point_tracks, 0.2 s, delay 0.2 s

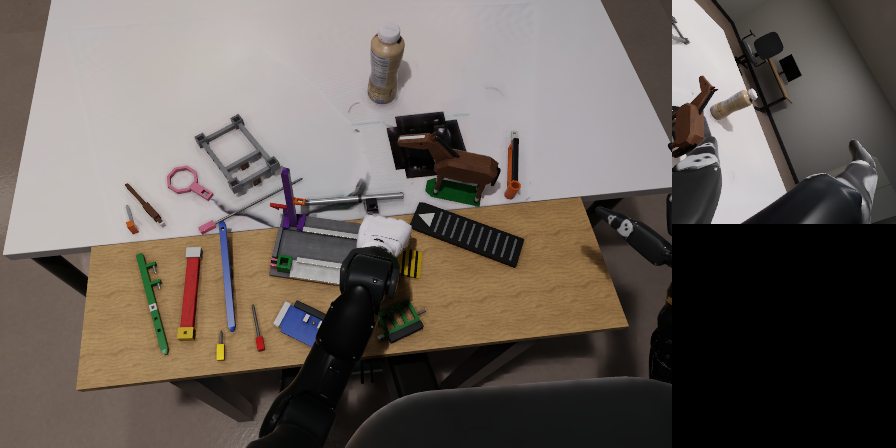R 379 -56 648, -59 -72 37, 36 -64 -68, 100, tips 0 60 173, -2 170 174, -14 100 120, -32 100 119, -50 102 118. L 112 57 913, 26 46 85, 14 -89 44, 74, tips -2 80 169, -8 164 174, 7 102 116, 26 106 115, 44 111 111. Camera 872, 0 -45 -90
0: (717.3, 249.2, 0.604)
1: (601.7, 210.9, 0.689)
2: (673.4, 144.2, 0.607)
3: (0.000, 0.060, 0.173)
4: (-0.002, 0.170, 0.174)
5: (-0.014, 0.100, 0.120)
6: (-0.032, 0.100, 0.119)
7: (-0.050, 0.102, 0.118)
10: (386.9, 224.6, 0.812)
11: (400.9, 232.3, 0.934)
12: (396.1, 280.2, 0.893)
13: (-0.002, 0.080, 0.169)
14: (-0.008, 0.164, 0.174)
15: (0.007, 0.102, 0.116)
16: (0.026, 0.106, 0.115)
17: (0.044, 0.111, 0.111)

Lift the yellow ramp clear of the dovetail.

0: (717.0, 249.5, 0.604)
1: (601.4, 211.1, 0.689)
2: (673.2, 144.4, 0.607)
10: (388.6, 228.4, 0.823)
11: (402.2, 236.2, 0.944)
12: (397.7, 282.6, 0.904)
13: (-0.002, 0.081, 0.169)
14: (-0.008, 0.163, 0.174)
